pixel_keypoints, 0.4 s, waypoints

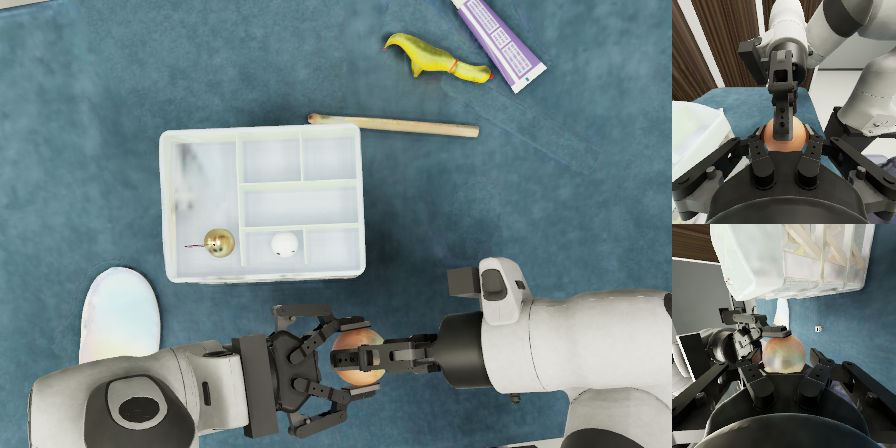R 26 147 801, -85 16 50, 52 12 85, 77. L 26 144 797, 90 -10 43, 15 98 -9, 57. Camera 998, 0 -9 -100

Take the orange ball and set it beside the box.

R638680492509696487556691496 L407729493516724496511673491
